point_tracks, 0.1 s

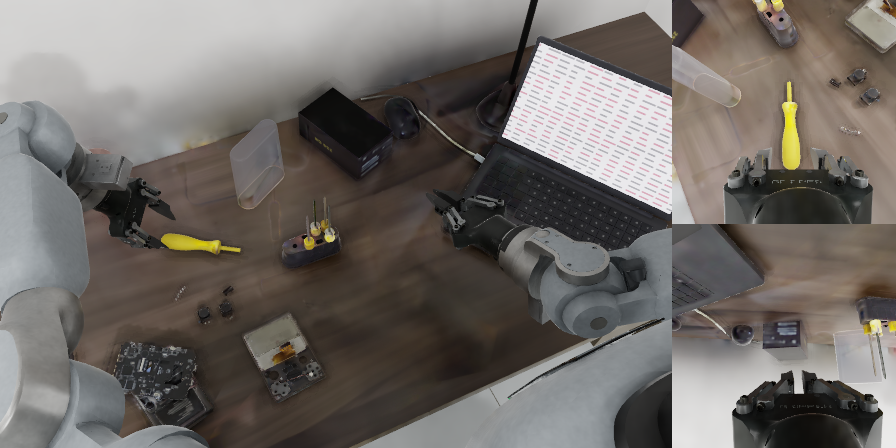R 148 -43 1003, -50 -42 76, -83 47 -29, 11. L -268 12 1063, 36 35 86, -16 93 -32, 47. Camera 971, 0 -53 -85
0: (487.8, 229.5, 0.912)
1: (442.4, 190.9, 1.008)
2: (426.1, 200.3, 0.999)
10: (119.9, 203.0, 0.960)
11: (162.8, 251.8, 1.053)
12: (173.0, 212.1, 1.074)

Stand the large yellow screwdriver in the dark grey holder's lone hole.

0: (487.9, 229.6, 0.912)
1: (442.7, 190.8, 1.008)
2: (425.8, 200.6, 0.999)
10: (115.7, 206.1, 0.972)
11: (158.3, 254.9, 1.064)
12: (167.6, 215.6, 1.087)
